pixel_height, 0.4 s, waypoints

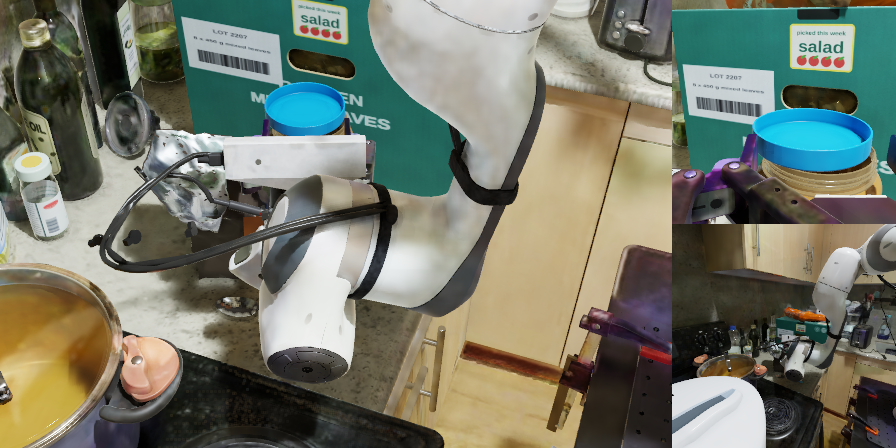R -34 549 787, -2 -4 100, 100 0 2, 88. Camera 740, 0 67 75, 100 0 0

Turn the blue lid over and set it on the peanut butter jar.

R304117184495500500499
